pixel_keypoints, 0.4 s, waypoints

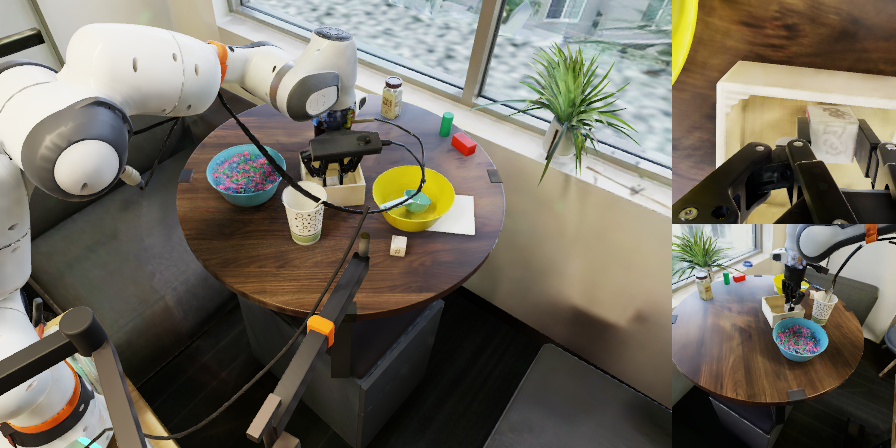R -9 -93 1063, -1 68 73, -98 15 -15, 30. Camera 755, 1 -69 -73

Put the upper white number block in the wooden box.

R497378511511439511483444509
